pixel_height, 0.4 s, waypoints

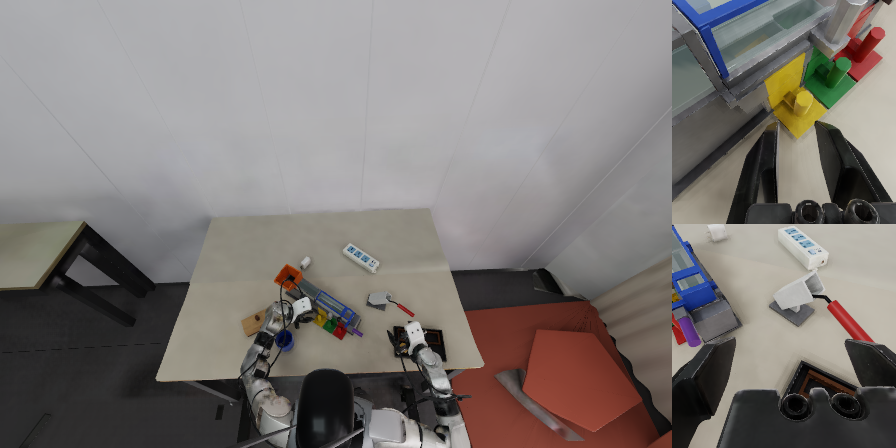R 195 961 330, -36 47 81, 92 1 40, 80. L -124 1037 406, 66 73 19, 26 1 -96, 25. Camera 1093, -2 76 65, 100 3 0

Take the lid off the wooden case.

R399328132 L282313130503445493505
